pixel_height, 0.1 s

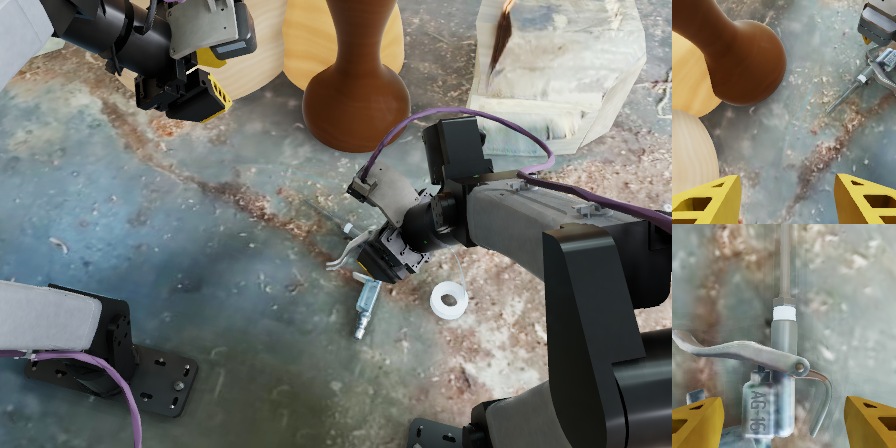R 61 676 363, -46 85 28, 59 5 81, 57. L -127 472 450, 55 79 27, 17 21 -96, 44. Camera 708, 0 87 50, 100 0 0

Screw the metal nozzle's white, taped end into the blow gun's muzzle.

R394221091504497500505 L219081236500500500501
